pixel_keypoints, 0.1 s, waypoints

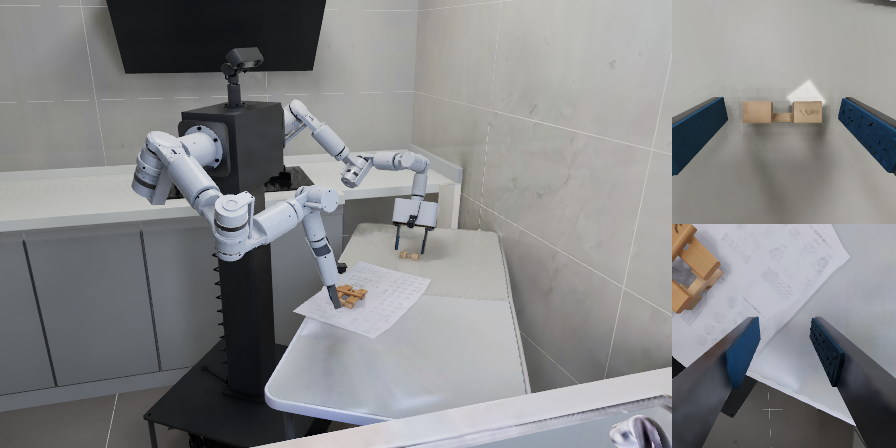R -3 212 1431, 24 89 39, 23 34 -91, 41. L 274 91 1901, -16 99 -3, -93 -14 35, 91. Camera 778, 0 -94 -34

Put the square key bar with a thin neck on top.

R488558500496606497501620503 L578491501560536500586542502
